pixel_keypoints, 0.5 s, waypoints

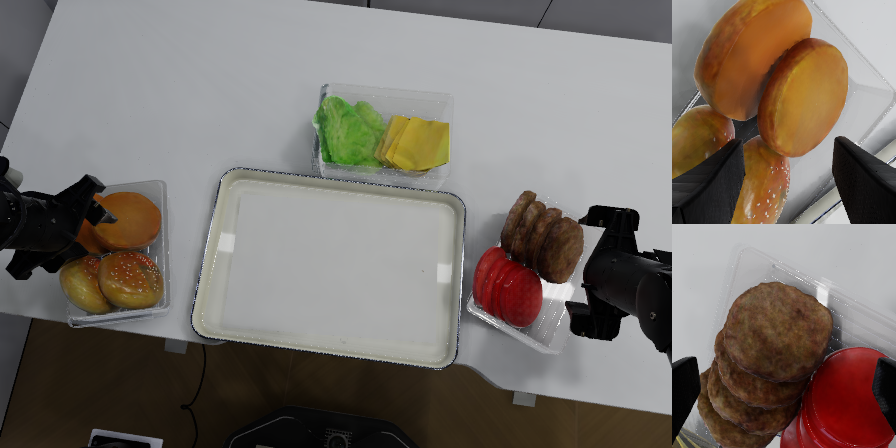R 311 51 656, 6 -8 99, -12 99 9, 100. L -318 10 681, 13 9 99, 65 -76 -2, 51. Camera 755, 0 -31 -95

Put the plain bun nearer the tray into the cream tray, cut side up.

R793571518758478515732613515 L192499500274482500241541500
